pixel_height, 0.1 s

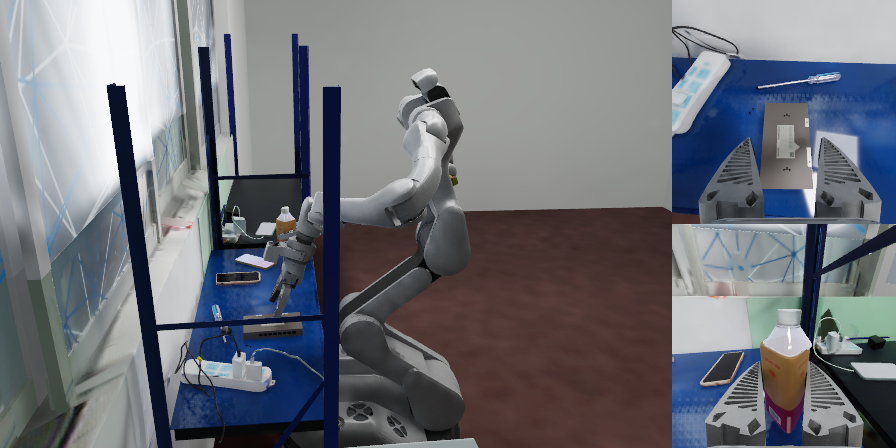R -205 819 2148, -96 28 4, 5 0 100, 79. L -188 862 1605, -39 92 -6, -16 0 99, 119. Base. Camera 931, 0 34 94, 100 0 0

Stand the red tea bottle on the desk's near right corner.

R285235102500500500461 L274309070500500500501 B500500500
